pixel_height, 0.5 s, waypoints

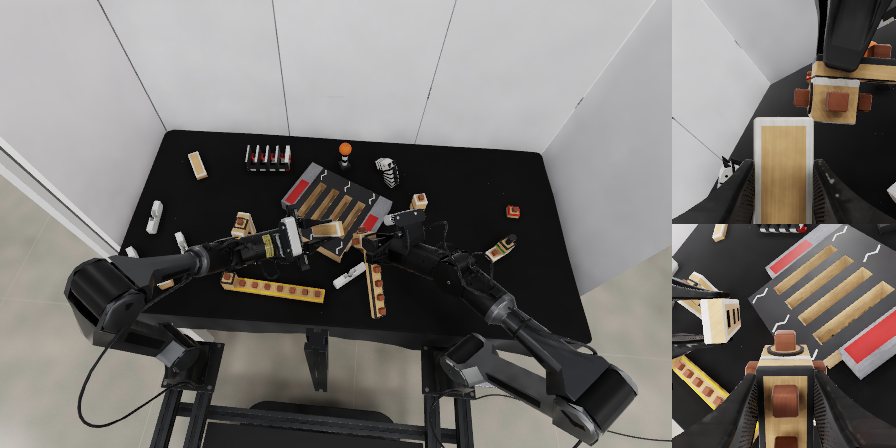R 93 722 373, -58 58 57, 82 37 45, 31. L -7 734 406, 92 17 37, 21 58 -79, 31. Camera 922, 2 87 50, 100 -2 0

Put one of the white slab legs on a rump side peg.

R373241200501500500469 L338244179505514493469
